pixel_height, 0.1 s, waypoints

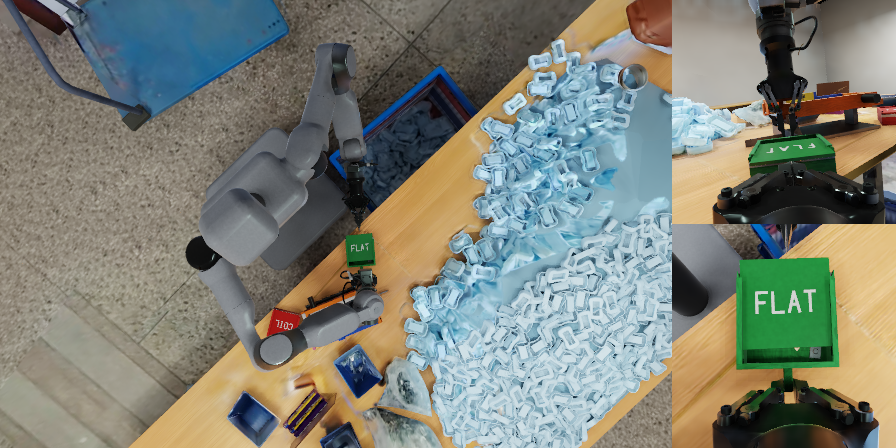R 108 1988 -241, -2 97 26, 100 0 8, 9. L 98 1975 -90, 8 4 -100, -99 9 -8, 0. Camera 2011, 1 100 -4, 100 -1 0

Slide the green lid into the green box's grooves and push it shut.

R362270022500500500491 L359229031501500500500
